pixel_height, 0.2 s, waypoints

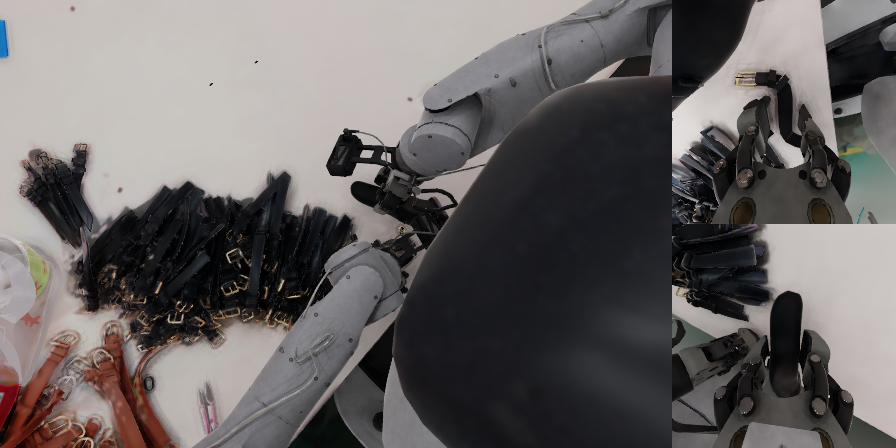R 83 870 178, -28 94 -21, 34 30 89, 44. L 107 917 64, 29 94 18, 52 0 -86, 35. Camera 931, 0 99 15, 100 0 0

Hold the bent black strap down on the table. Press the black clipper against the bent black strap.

R386178070514498485456 L395266030500500500501
